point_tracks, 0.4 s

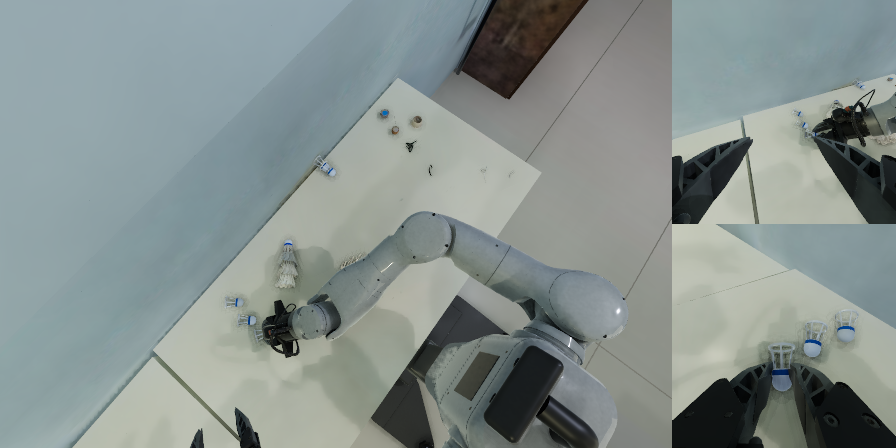R -198 312 968, -69 34 64, -24 -94 25, 22. L -247 425 712, -38 -53 76, 88 -46 12, 79. Camera 1045, 0 -26 -96
0: (292.3, 326.3, 0.891)
1: (268.4, 340.1, 0.962)
2: (265.7, 325.1, 0.973)
10: (227.0, 489.0, 0.621)
11: (240.7, 412.7, 0.718)
12: (197.6, 437.4, 0.706)

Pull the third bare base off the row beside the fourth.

0: (293.2, 326.6, 0.900)
1: (270.2, 343.9, 0.969)
2: (266.1, 322.0, 0.984)
